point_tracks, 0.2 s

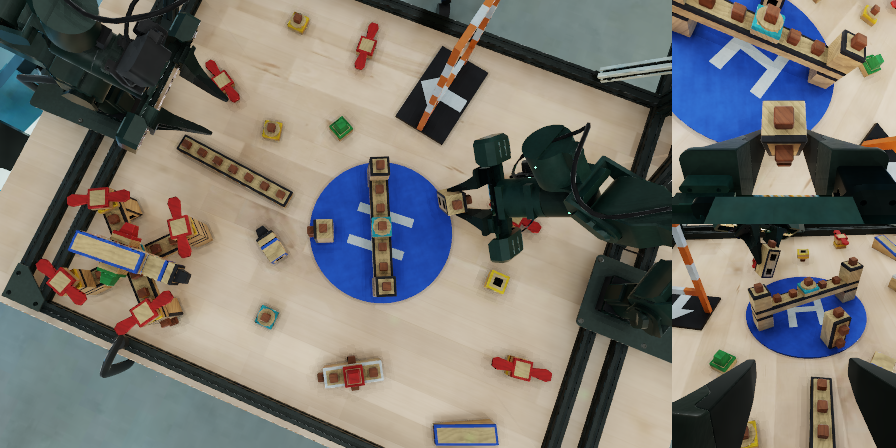R -170 -152 598, 82 41 41, -38 91 -14, 48. L 193 -38 706, -67 -1 74, -22 -95 -21, 31. Camera 766, -1 -15 -99
0: (122.3, 64.4, 0.549)
1: (222.2, 91.2, 0.603)
2: (201.1, 135.1, 0.593)
10: (530.2, 197.7, 0.618)
11: (453.2, 184.8, 0.701)
12: (458.3, 215.4, 0.712)

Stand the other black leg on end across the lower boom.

0: (122.3, 64.4, 0.549)
1: (222.4, 90.8, 0.603)
2: (200.9, 135.5, 0.593)
10: (520.6, 207.9, 0.616)
11: (444.7, 204.8, 0.703)
12: (447.1, 230.1, 0.700)
